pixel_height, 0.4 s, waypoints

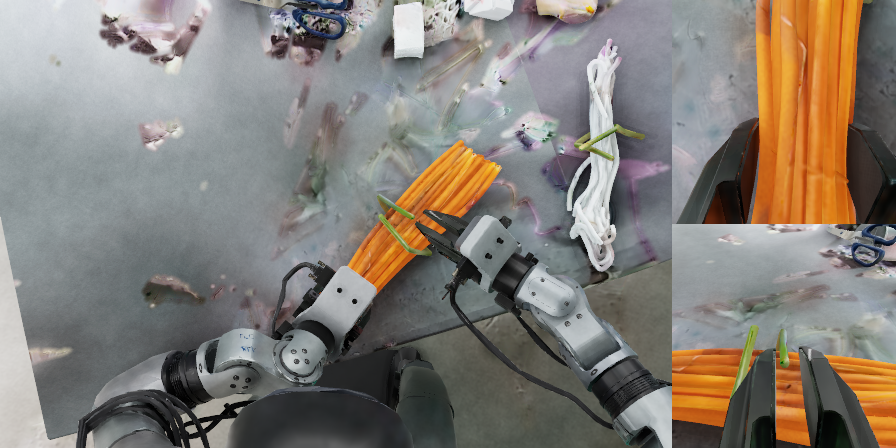R 106 767 130, -75 32 58, 61 -1 80, 11. L 16 832 51, 40 74 54, 79 1 -61, 42. Camera 853, 0 99 16, 100 0 0

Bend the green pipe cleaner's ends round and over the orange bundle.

R453240105481507481501 L351292022500500500458
